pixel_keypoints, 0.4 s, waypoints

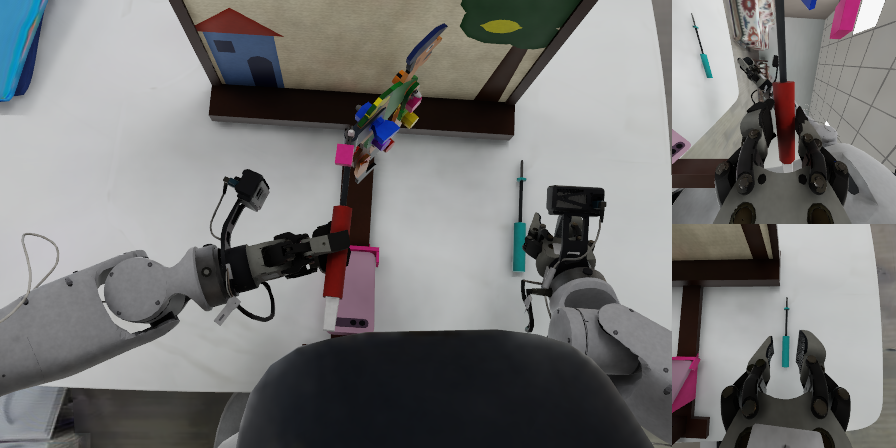R 323 -6 934, 2 -61 79, 100 5 1, 32. L 6 23 764, 97 -25 3, -3 -21 -98, 26. Camera 1072, 0 -17 -99

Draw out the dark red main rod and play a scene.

R732573500692493500728495500 L413567499506527516506531482
